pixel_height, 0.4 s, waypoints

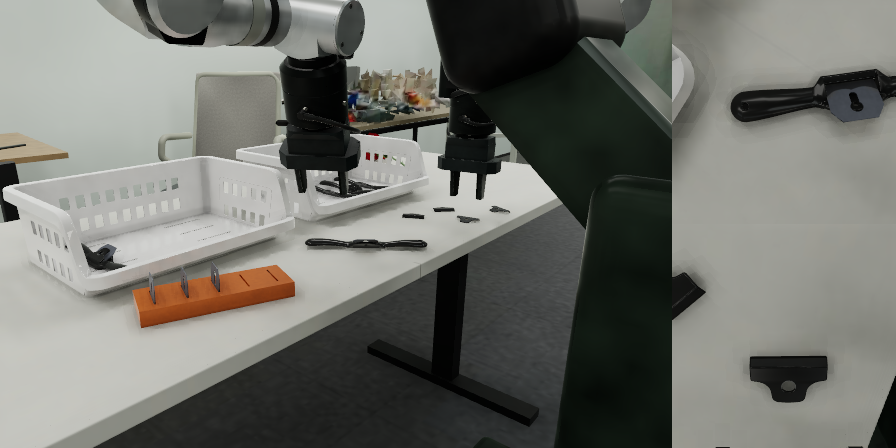R 255 245 995, 0 100 0, 85 0 -53, 39. L -21 179 778, 6 93 36, 99 1 -17, 52. Camera 307, 0 30 95, 100 0 0

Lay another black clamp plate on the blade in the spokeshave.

R465217013500500500501 L322184128500500500499
